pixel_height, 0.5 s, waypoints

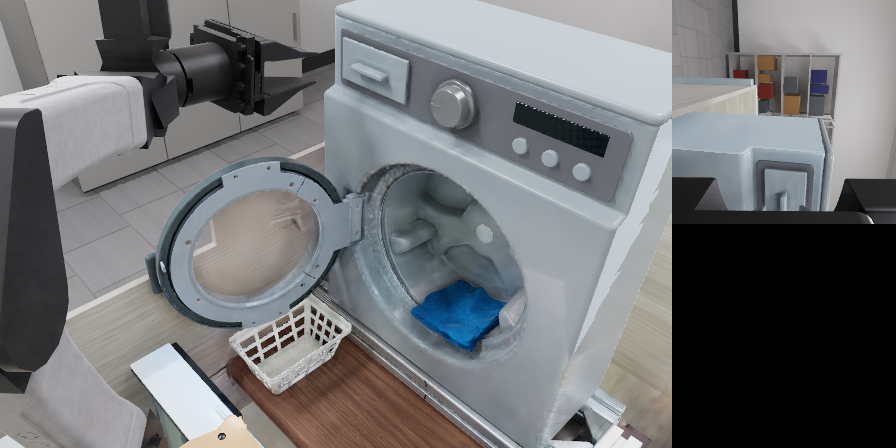R -33 256 631, 67 13 73, 9 -99 10, 29. Camera 688, 0 60 80, 100 0 0

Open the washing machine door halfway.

R255098399460510538490
